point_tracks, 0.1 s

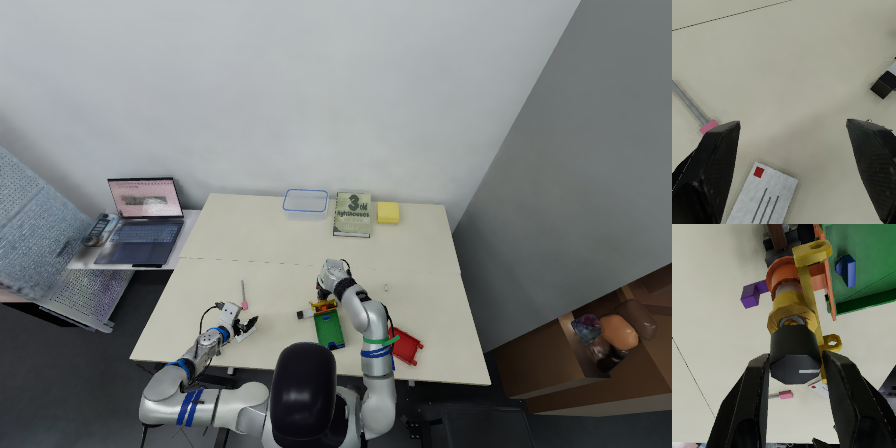R -46 227 916, -23 57 79, -5 80 -60, 27. L -292 299 925, 39 -23 89, 89 35 -30, 59. Camera 1021, -2 -62 -79
0: (329.8, 277.6, 0.822)
1: (322.6, 286.3, 0.930)
2: (321.4, 299.7, 0.902)
10: (220.9, 334.9, 0.818)
11: (257.7, 319.2, 0.913)
12: (238.8, 308.7, 0.937)

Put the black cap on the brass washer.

0: (329.6, 278.3, 0.824)
1: (322.1, 290.6, 0.924)
2: (321.6, 296.4, 0.912)
10: (220.9, 334.9, 0.818)
11: (257.8, 319.2, 0.913)
12: (238.8, 308.6, 0.937)
